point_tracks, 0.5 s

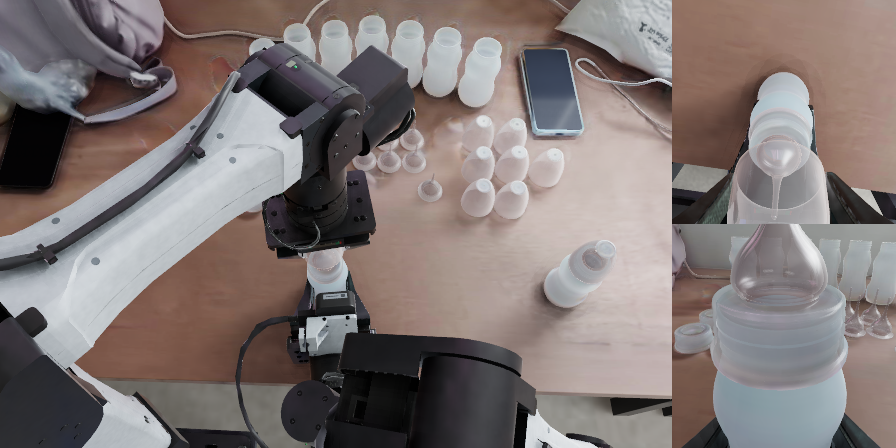R -9 75 687, -7 -87 49, 100 -9 -3, 45. L -15 21 598, 3 42 91, 99 -16 4, 43. Camera 704, -4 -42 -91
0: (335.5, 381.5, 0.628)
1: (303.2, 286.5, 0.688)
2: (355.2, 281.8, 0.686)
10: (314.7, 190.3, 0.490)
11: (351.0, 238.6, 0.599)
12: (293.4, 247.9, 0.597)

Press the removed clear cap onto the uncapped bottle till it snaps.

0: (334.7, 383.1, 0.627)
1: (305.0, 287.8, 0.687)
2: (350.9, 283.5, 0.686)
10: (316.8, 196.0, 0.502)
11: (347.6, 244.8, 0.611)
12: (297.8, 252.6, 0.608)
